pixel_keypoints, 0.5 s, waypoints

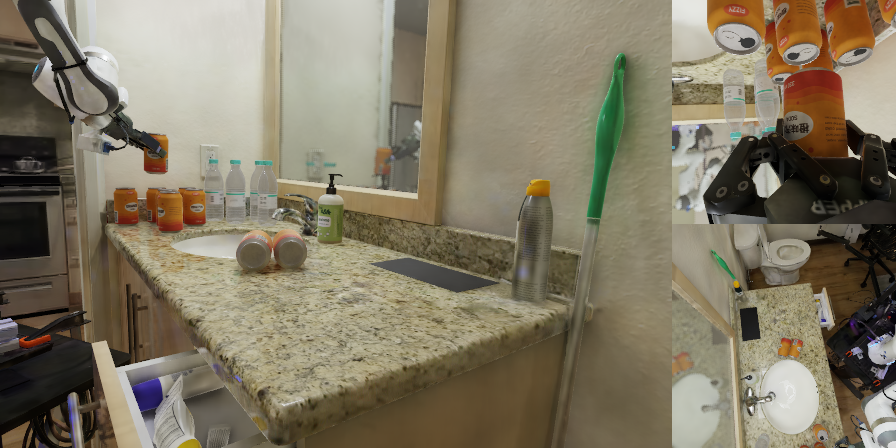R -525 -208 1212, 44 42 79, -80 -22 56, 65. Camera 211, 3 -99 -15

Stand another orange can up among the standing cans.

R262361477301400497290398472
